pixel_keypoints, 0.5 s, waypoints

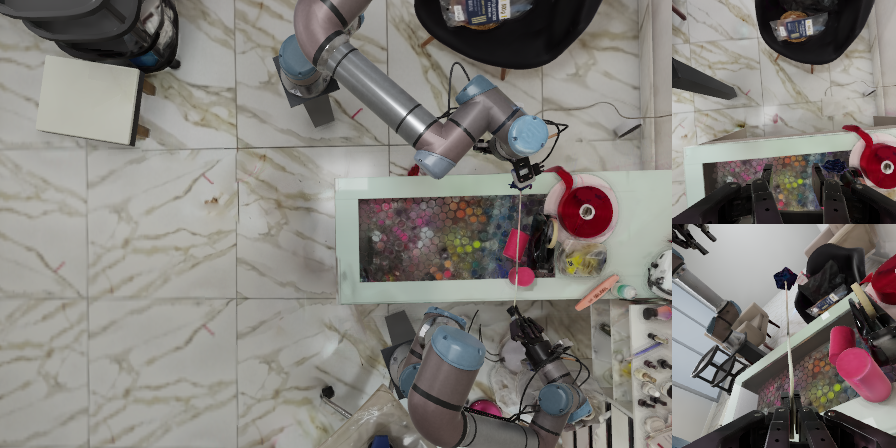R 492 241 1792, -41 -78 47, 76 0 66, 6. L 387 -178 1564, 4 -1 100, 100 8 -4, 43. Camera 1981, -4 1 -100

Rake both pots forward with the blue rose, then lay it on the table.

R725800455713733467717736463 L670383500674393500645389500
